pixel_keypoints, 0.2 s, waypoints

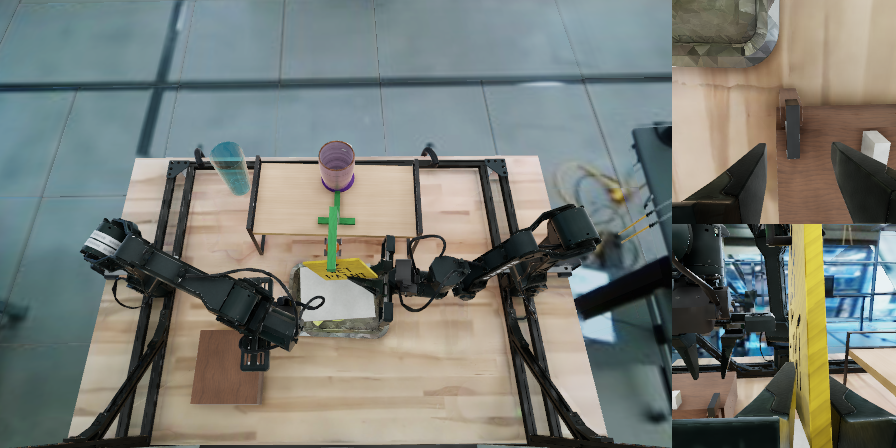R 37 111 863, -99 -12 -6, 8 -91 42, 5. L -162 232 890, 2 41 91, 1 91 -41, 35. Camera 1038, -1 -42 -91

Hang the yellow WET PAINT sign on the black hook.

R572591500517587502518574499 L415642500426679499427637502
